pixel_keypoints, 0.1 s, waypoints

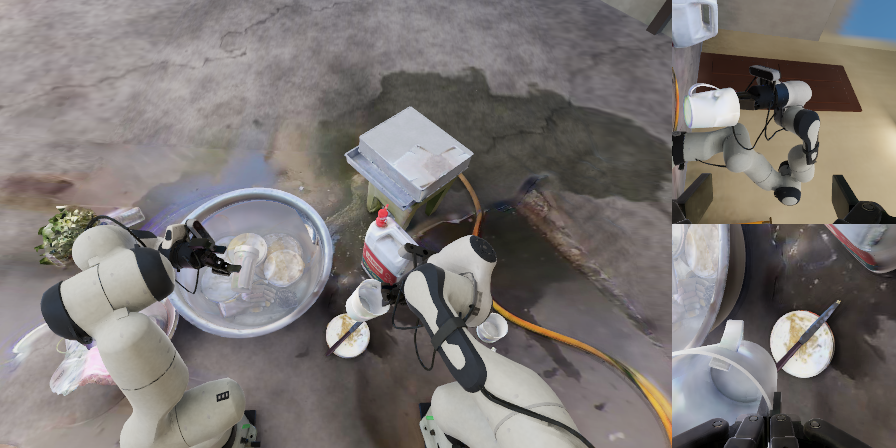R 137 213 1043, -45 47 76, 89 29 34, 3. L -282 99 1053, 93 5 -37, -26 -63 -73, 88. Camera 1282, 0 -55 -84

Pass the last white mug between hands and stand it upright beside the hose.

R593592504568615511573616506 L365549499389536496407571503
